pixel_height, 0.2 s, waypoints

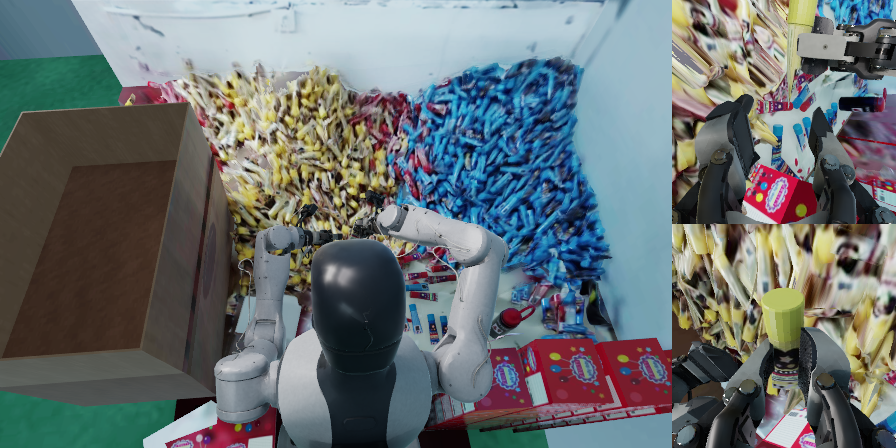R 60 1212 718, -53 77 36, 81 58 -5, 19. L -19 1194 671, 80 52 31, 60 -76 -27, 41. Camera 1410, -1 85 52, 100 1 0

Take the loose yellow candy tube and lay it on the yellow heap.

R351225202504492501481 L338238214497502498499
